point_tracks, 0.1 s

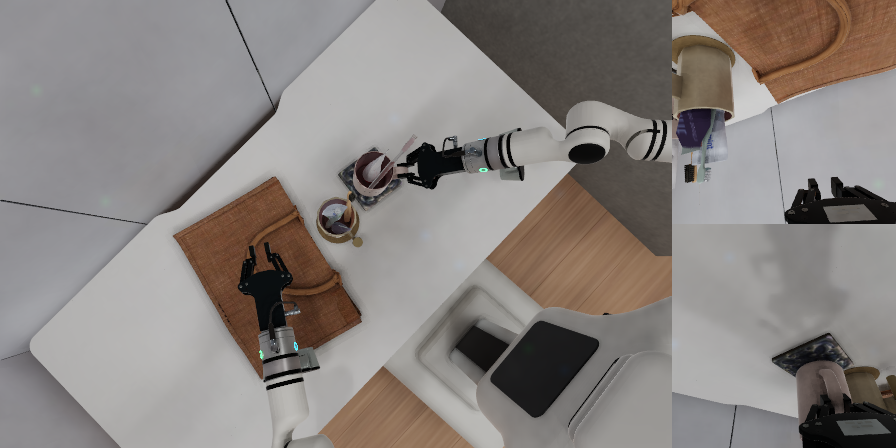R 138 -109 828, -74 7 66, 4 100 -7, 15. L -131 48 699, -23 -90 36, -97 21 -10, 20. Camera 916, 0 -7 -100
0: (459.0, 160.2, 0.748)
1: (403.2, 162.3, 0.829)
2: (404.0, 179.2, 0.827)
10: (272.7, 320.3, 0.656)
11: (248.9, 254.2, 0.697)
12: (271.9, 249.1, 0.701)

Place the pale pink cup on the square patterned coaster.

0: (458.1, 160.1, 0.752)
1: (402.6, 165.0, 0.832)
2: (403.1, 175.8, 0.830)
10: (272.7, 320.3, 0.656)
11: (248.7, 254.2, 0.697)
12: (272.2, 249.0, 0.701)
